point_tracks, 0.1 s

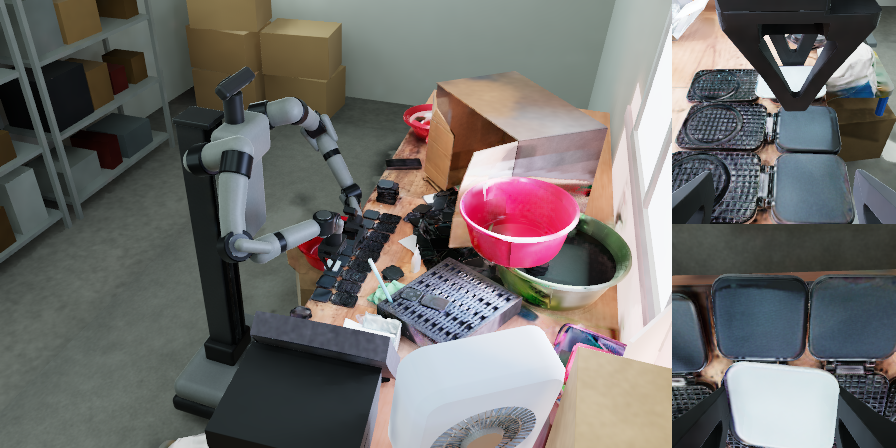R -13 130 1933, -2 83 56, 34 -52 78, 47. L 26 80 2004, -33 74 -58, -94 -20 27, 65. Camera 1272, 0 -83 -56
0: (332.8, 233.6, 1.865)
1: (328.4, 269.7, 1.906)
2: (335.5, 257.9, 1.959)
10: (354.8, 221.3, 2.073)
11: (332.0, 244.9, 2.015)
12: (355.7, 250.3, 1.992)

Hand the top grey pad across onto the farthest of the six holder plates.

0: (335.6, 231.2, 1.866)
1: (332.0, 266.7, 1.910)
2: (338.7, 255.5, 1.958)
10: (354.9, 221.6, 2.069)
11: (332.0, 245.3, 2.011)
12: (356.0, 250.7, 1.987)
